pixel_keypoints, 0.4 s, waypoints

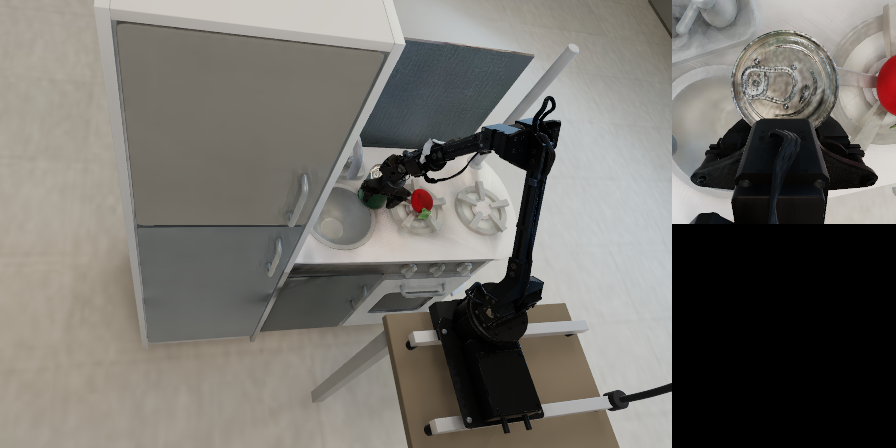R 91 -55 1069, -27 34 90, 95 25 19, 44. Camera 898, 28 -48 -83

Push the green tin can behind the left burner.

R559418506528445511552462504
